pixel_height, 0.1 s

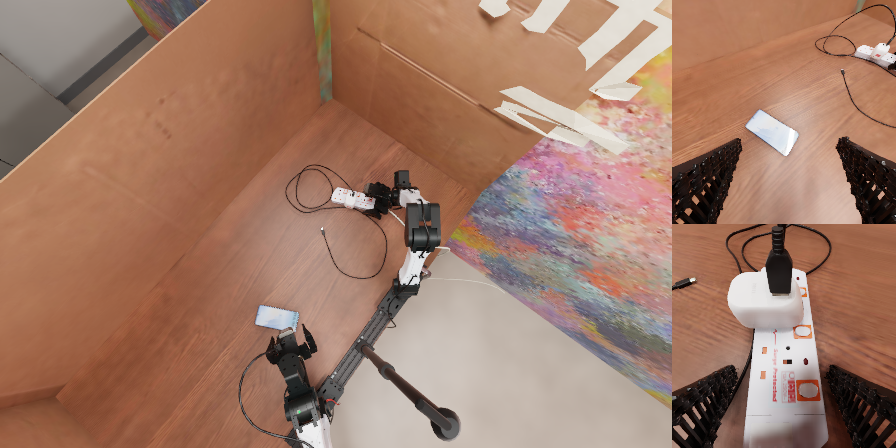R 138 1291 469, -68 71 16, 25 2 97, 93. L -144 1120 -39, -29 63 72, 93 0 37, 97. Camera 1314, 1 96 28, 100 -1 0

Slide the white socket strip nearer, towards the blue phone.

R368202024501500499495 L289334194
